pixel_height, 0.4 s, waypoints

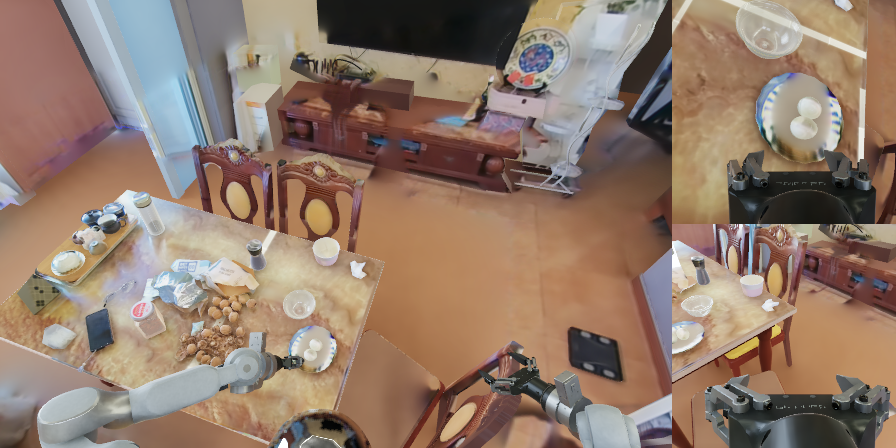R 436 965 398, -35 59 73, 89 -2 45, 102. L -129 1166 479, 33 85 42, 94 -32 -11, 74. Camera 1263, 1 73 68, 100 -1 0

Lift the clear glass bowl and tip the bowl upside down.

R455322262497481486500 L293361097500500500501
